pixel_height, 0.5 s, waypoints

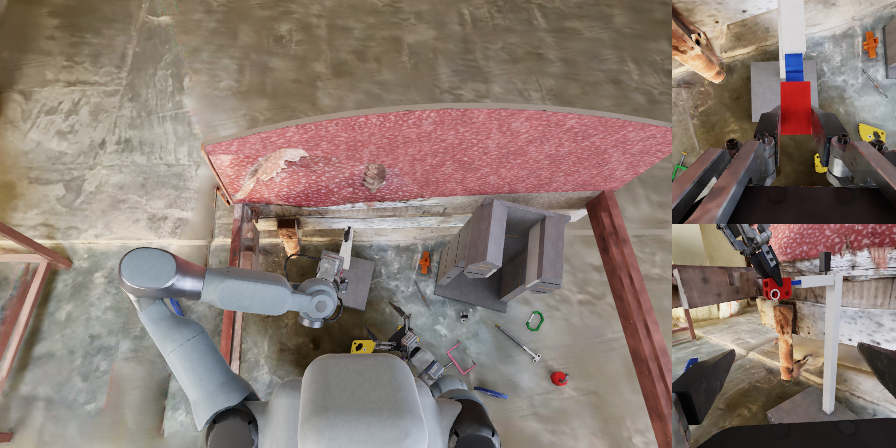R 124 1196 235, -65 0 76, 76 0 65, 101. L 4 1142 338, 16 88 45, 96 -3 -28, 24. Camera 1549, 0 91 40, 100 0 0

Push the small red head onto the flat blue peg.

R377313353 L337272407500499501476
